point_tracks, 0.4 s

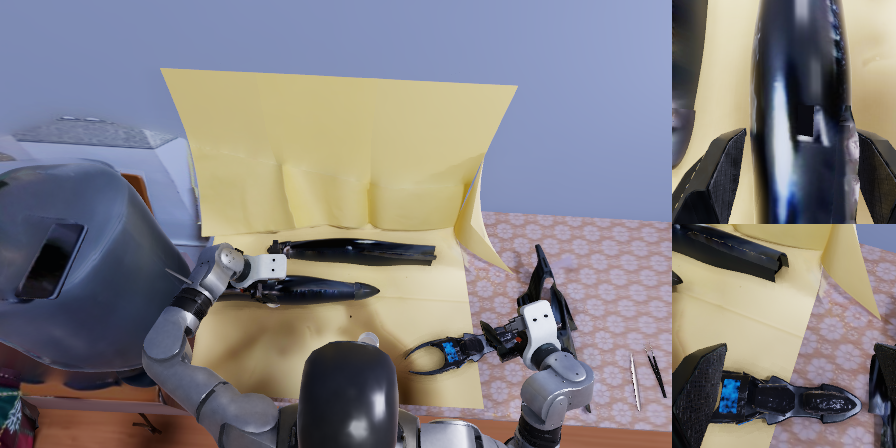R 307 170 888, -28 -41 87, 94 -28 17, 82. L -123 131 1021, 52 37 77, 1 90 -44, 57. Camera 1053, 1 -44 -90
0: (547.8, 360.7, 0.784)
1: (479.5, 326.3, 0.879)
2: (529.1, 308.6, 0.897)
10: (238.9, 269.2, 0.929)
11: (276.4, 304.2, 1.004)
12: (278.1, 269.3, 1.038)

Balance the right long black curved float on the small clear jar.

0: (547.8, 360.7, 0.784)
1: (479.6, 326.3, 0.879)
2: (529.2, 308.6, 0.896)
10: (235.7, 271.0, 0.934)
11: (273.3, 297.1, 1.019)
12: (274.1, 279.1, 1.036)
